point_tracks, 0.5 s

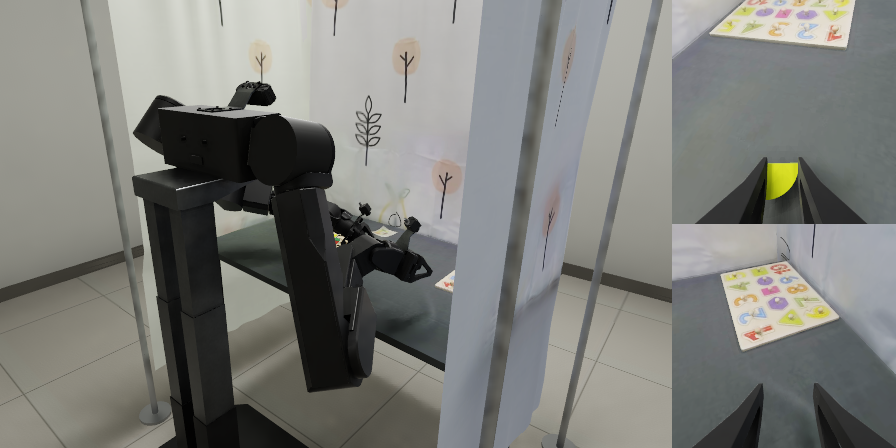R 209 108 1091, 79 28 54, 46 31 -83, 38. L 117 71 1387, 81 58 -6, -35 41 -84, 23. Camera 589, 0 -94 -34
0: (386.2, 256.7, 1.027)
1: (415.4, 264.3, 1.115)
2: (430.3, 273.6, 1.067)
10: (342.3, 224.3, 1.394)
11: (372.0, 250.4, 1.369)
12: (376.0, 244.0, 1.405)

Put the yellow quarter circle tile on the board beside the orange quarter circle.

0: (386.1, 256.8, 1.027)
1: (415.3, 264.3, 1.116)
2: (430.3, 273.7, 1.067)
10: (330.9, 226.9, 1.388)
11: (364.7, 247.2, 1.394)
12: (364.2, 241.9, 1.428)
